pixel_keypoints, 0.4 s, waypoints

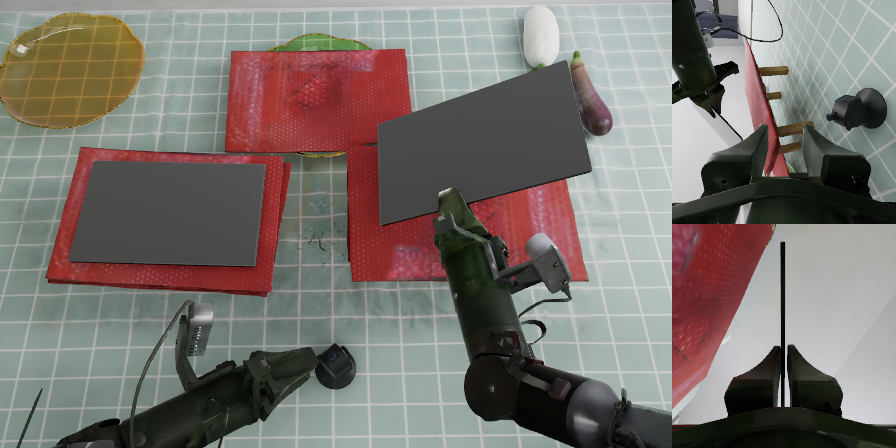R 134 -27 686, -13 -82 56, -51 -43 -75, 6. L -38 158 675, 81 -29 51, -27 59 76, 30. Camera 813, -2 -45 -89

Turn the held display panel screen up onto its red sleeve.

R640637524612511527614495533 L367783512457726517468694515
